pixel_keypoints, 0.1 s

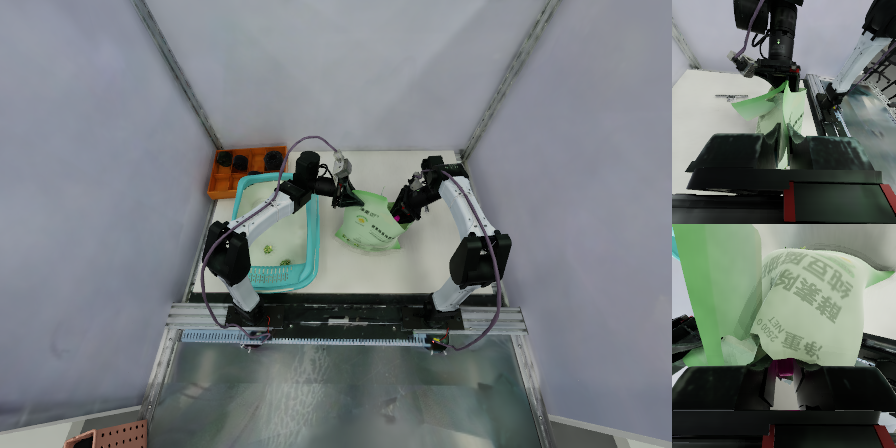R 177 -15 862, -63 35 69, 71 62 33, 20. L 78 -74 831, 99 16 4, -10 78 -61, 10. Camera 970, -3 -49 -87

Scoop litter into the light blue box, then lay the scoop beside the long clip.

R583468508550485511554491504 L489456501526468506527461498
